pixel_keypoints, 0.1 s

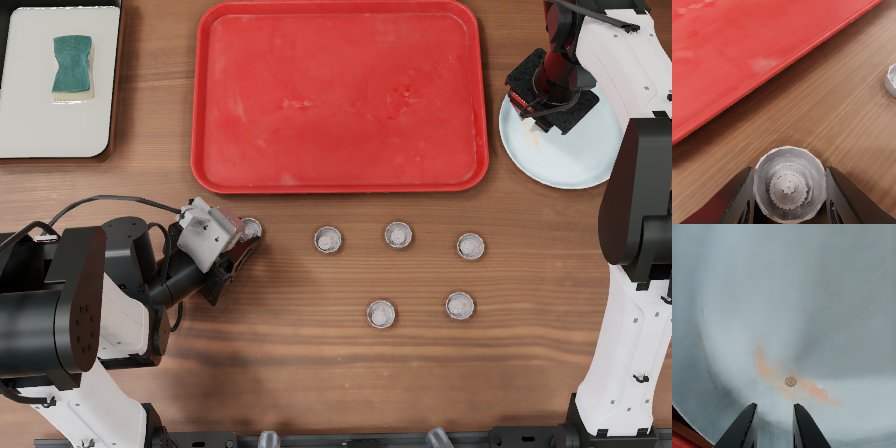R 267 -143 960, -2 29 96, 70 69 -19, 18. L -124 14 938, 63 -45 63, 70 67 -23, 35. Camera 913, 0 -30 -95

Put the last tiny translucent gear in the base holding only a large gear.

R729285502693337501711362501 L338582500421534501395497499
